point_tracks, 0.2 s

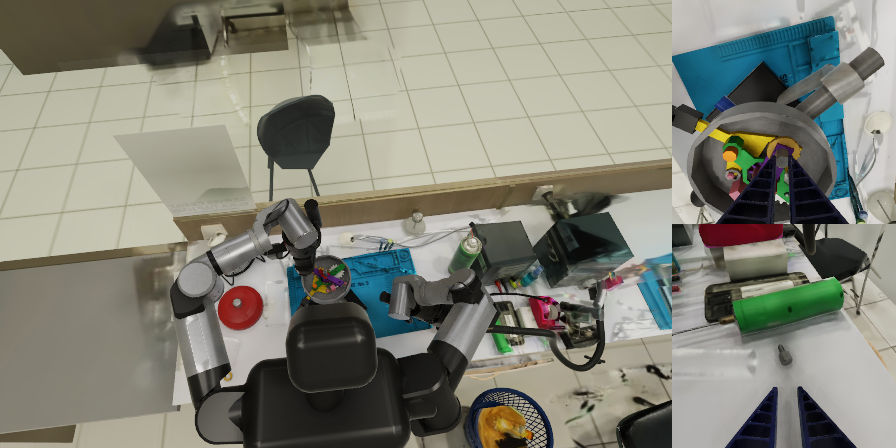R 435 340 1283, 86 36 35, -15 85 -51, 18. L -78 133 1179, 4 49 87, 5 -87 49, 12. Camera 1323, -2 -51 -86
0: (437.2, 314.3, 1.241)
1: (464.3, 318.7, 1.293)
2: (464.5, 329.8, 1.273)
10: (306.9, 250.1, 1.074)
11: (311.4, 262.0, 1.187)
12: (310.6, 271.5, 1.171)

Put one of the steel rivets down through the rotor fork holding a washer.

0: (437.7, 314.4, 1.242)
1: (464.9, 318.7, 1.294)
2: (465.1, 329.8, 1.275)
10: (307.4, 250.9, 1.077)
11: (311.8, 264.8, 1.185)
12: (311.3, 270.7, 1.175)
